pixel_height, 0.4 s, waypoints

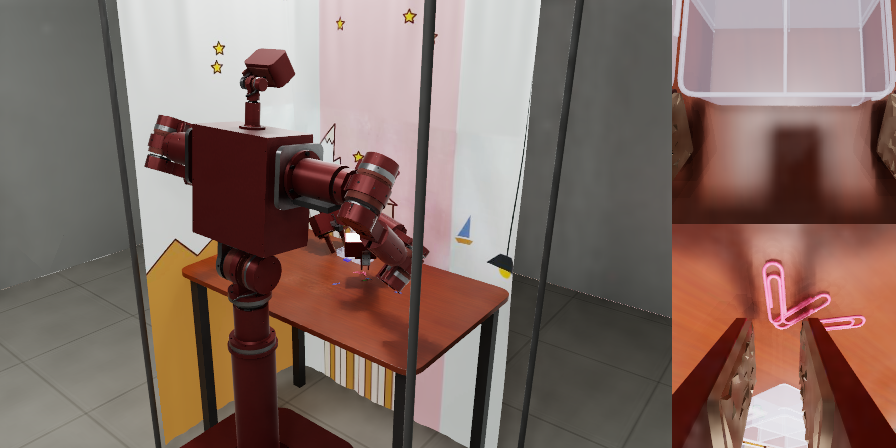R 99 828 1853, 0 90 43, -100 0 -2, 14. L 13 840 2050, 39 85 -36, -71 3 -71, 64. Camera 861, 0 34 94, 100 0 0

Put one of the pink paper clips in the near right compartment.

R365268021500496500500 L339247021500500500487
